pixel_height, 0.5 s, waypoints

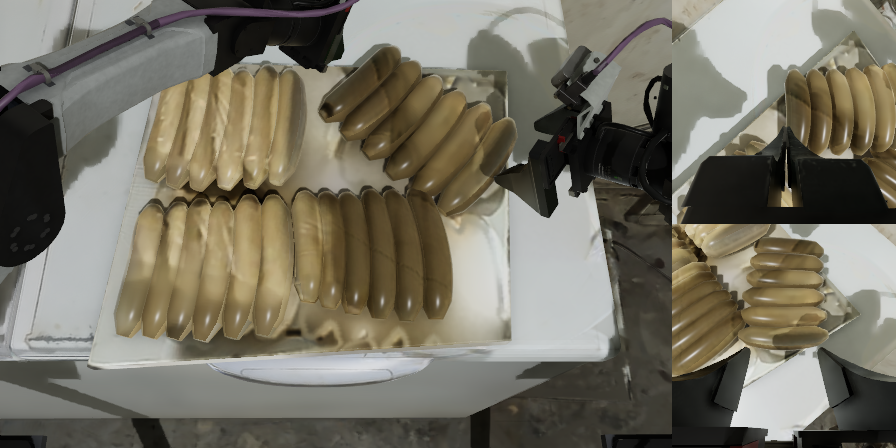R 233 643 359, -71 46 53, 60 0 80, 87. L 12 649 510, 57 64 51, 72 -10 -69, 0. Camera 773, 1 93 38, 100 -2 0

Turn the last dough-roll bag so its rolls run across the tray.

R522152125501502500501 L333045114507496507500
